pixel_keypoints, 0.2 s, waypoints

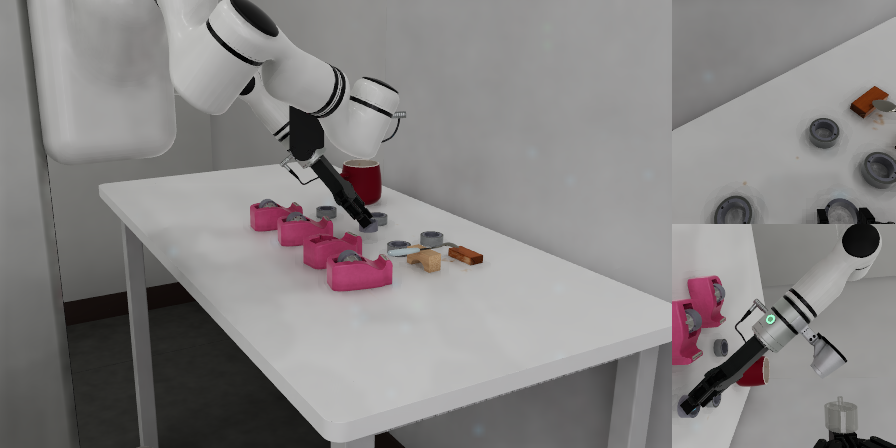R 45 -172 1211, 2 -12 99, 1 -99 -12, 3. L 52 -13 1383, 64 75 15, -11 28 -95, 34. Camera 440, 0 -96 -29

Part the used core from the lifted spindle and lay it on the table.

R529339500527350500528333500 L486429506527508508529497504
